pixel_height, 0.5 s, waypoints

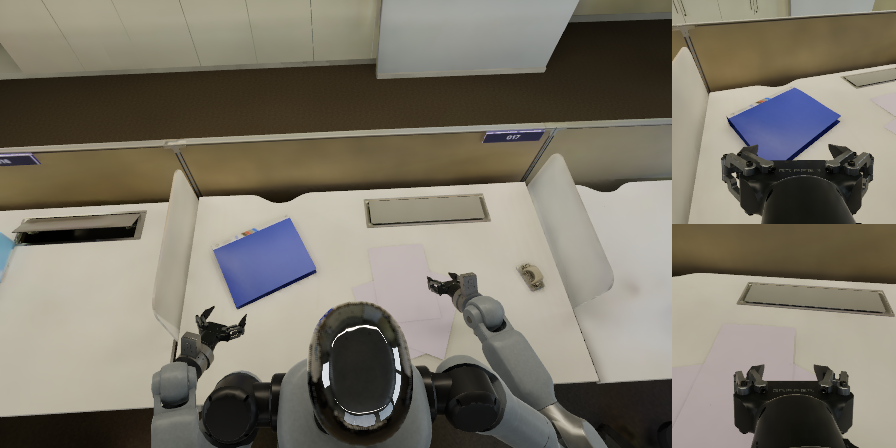R 342 1227 548, -15 70 70, 98 2 20, 74. L -321 1146 400, 19 55 81, 97 1 -24, 102. Camera 1344, 0 85 52, 100 0 0

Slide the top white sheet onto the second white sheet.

R429259065485507497478
